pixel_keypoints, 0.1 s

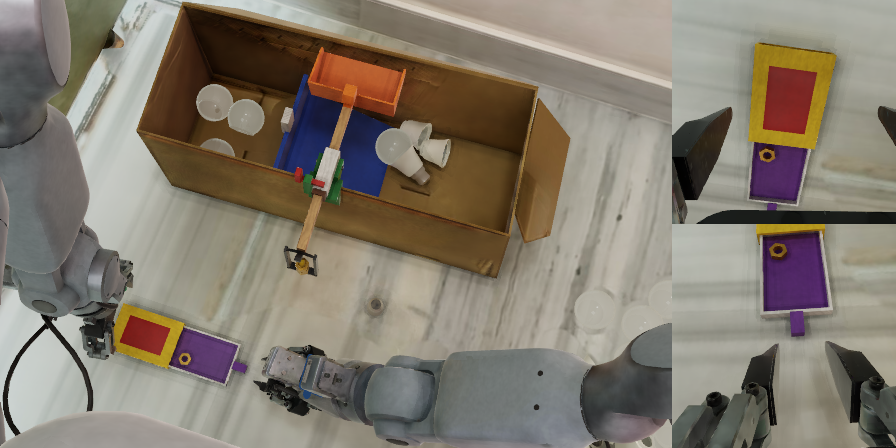R -106 215 1150, -63 3 77, 31 -91 29, 32. L -308 134 1134, -3 30 95, 17 -94 30, 91. Camera 1211, 0 -30 -95

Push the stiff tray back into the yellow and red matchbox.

R478735500422744500432697499 L265625514301594513271706513
